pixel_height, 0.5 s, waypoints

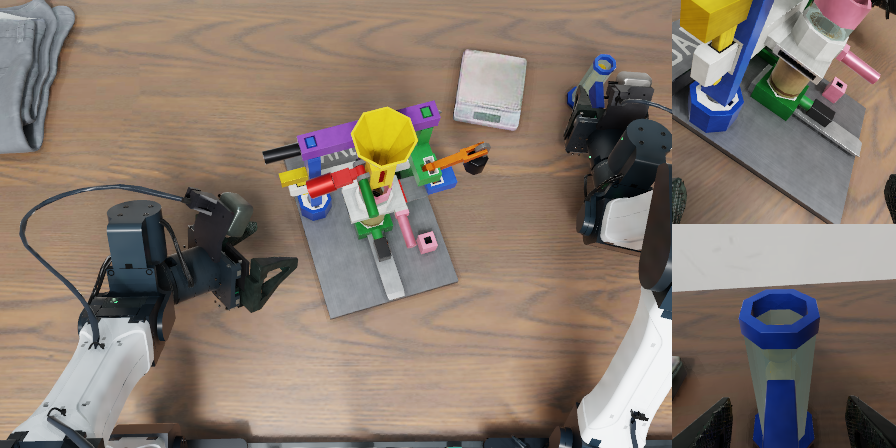R 391 858 499, 8 26 96, 100 0 -8, 53. L -87 806 248, 77 46 44, 63 -41 -66, 90. Camera 925, 0 95 33, 100 0 0

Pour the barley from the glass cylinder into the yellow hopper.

R598095067500500500447 L269246118500500500501
